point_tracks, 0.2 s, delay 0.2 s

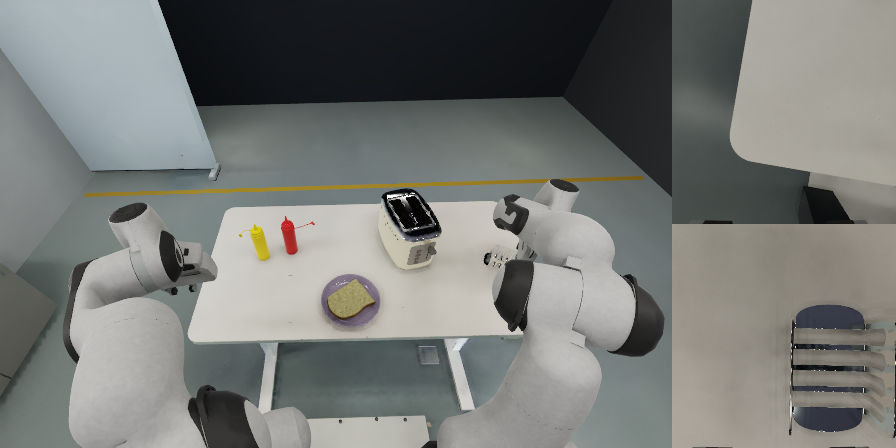R 602 91 1033, 1 69 73, 44 -66 61, 35. L -397 169 819, 2 68 73, 98 -15 11, 35. Camera 961, -2 -68 -74
0: (536.2, 227.0, 0.946)
1: (518.9, 258.0, 1.016)
2: (520.2, 246.0, 1.050)
10: (163.5, 261.7, 0.731)
11: (194.0, 287.4, 0.822)
12: (171.9, 291.1, 0.816)

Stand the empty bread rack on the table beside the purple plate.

0: (519.6, 237.0, 0.999)
1: (504.4, 265.4, 1.071)
2: (506.5, 253.6, 1.104)
10: (163.5, 261.7, 0.731)
11: (194.1, 287.4, 0.822)
12: (171.8, 291.1, 0.816)
